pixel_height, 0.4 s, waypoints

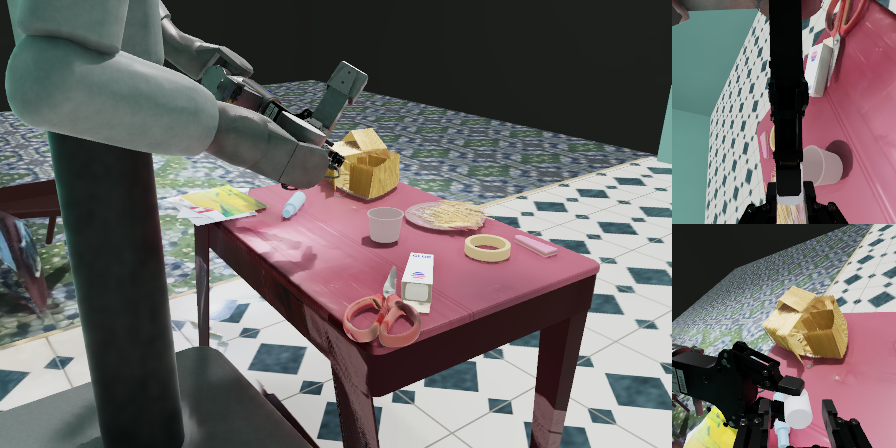R -23 267 1032, 14 24 96, 83 50 -24, 44. L -25 271 1056, 71 36 -61, -54 83 -14, 22. Camera 429, 0 37 93, 100 0 0

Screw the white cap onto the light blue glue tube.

R323150161499501500456 L322149158500500500478
